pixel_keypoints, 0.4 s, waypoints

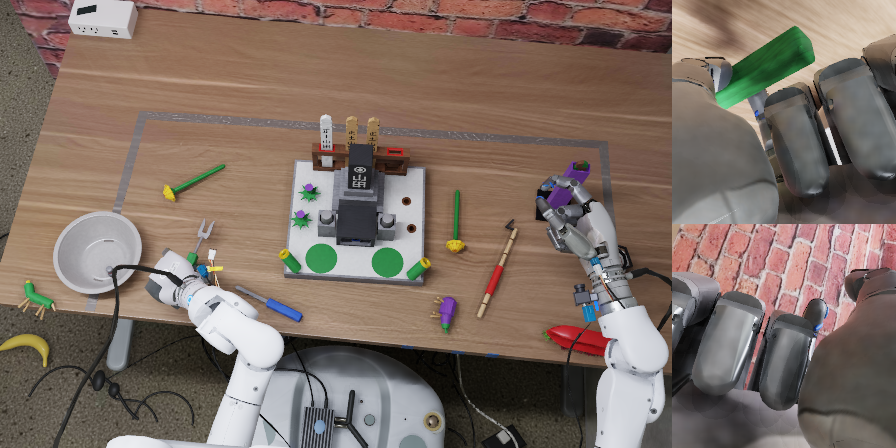R 335 -48 1140, -86 -51 -4, -37 67 -65, 22, tips -23 -148 238, -20 -176 238, -2 -142 143, 18 -144 136, 36 -150 126. L -286 81 1380, 6 13 99, -97 -23 9, 15, tips -42 151 228, -43 174 229, -14 143 136, 7 145 130, 26 152 122. Camera 1352, 0 -38 -92

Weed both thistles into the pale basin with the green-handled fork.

R767512500707442502702470499t500499500i500501499m500500500 L350542504366550503374557503t500500500i500501500
